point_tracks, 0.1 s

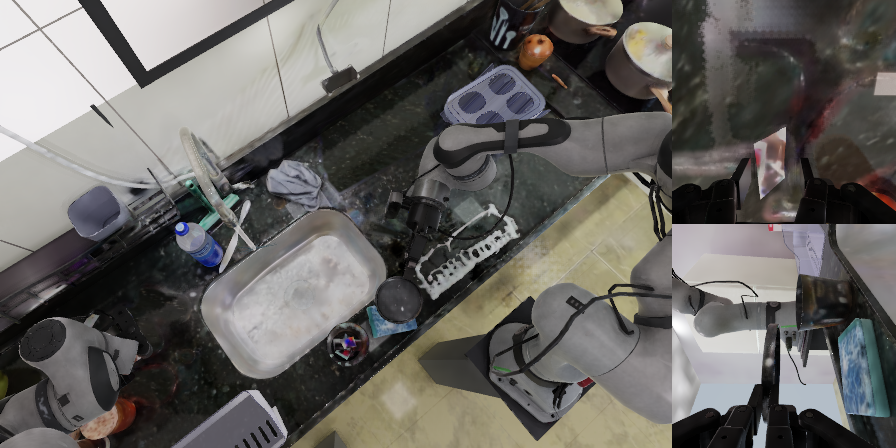R 163 115 914, -31 91 -27, 1 29 96, 10. L -501 329 951, -10 42 90, 63 73 -27, 44. Camera 1027, 0 -32 -95
0: (421.4, 226.4, 0.946)
1: (409.0, 273.4, 0.899)
2: (406.9, 275.6, 0.928)
10: (102.9, 356.9, 0.843)
11: (130.9, 374.4, 0.942)
12: (117.7, 351.9, 0.960)

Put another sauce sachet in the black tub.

0: (421.5, 226.4, 0.946)
1: (408.7, 273.8, 0.904)
2: (407.3, 275.3, 0.923)
10: (102.8, 357.4, 0.850)
11: (130.4, 374.0, 0.950)
12: (116.6, 351.9, 0.966)
